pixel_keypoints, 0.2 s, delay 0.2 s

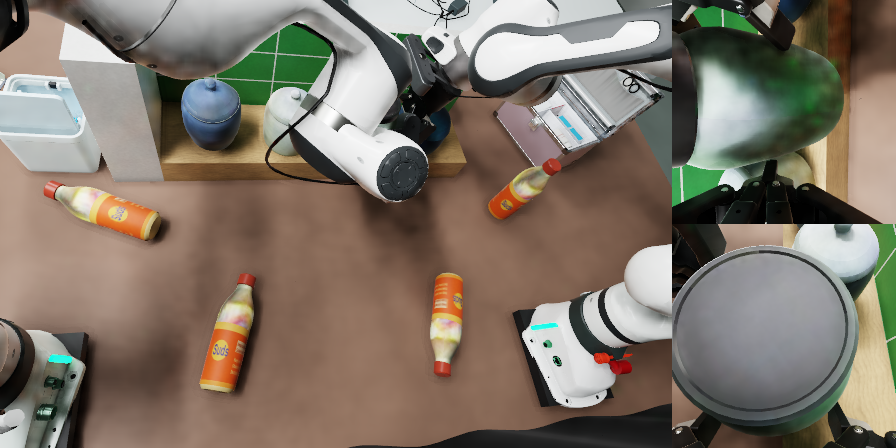R 105 -201 852, -63 42 65, -17 -89 41, 90. L 10 -172 798, -20 -33 93, -5 95 32, 0. Camera 815, 23 -45 -86

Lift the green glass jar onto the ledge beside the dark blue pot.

R587290548551371543540314541 L524357565512354556512344559
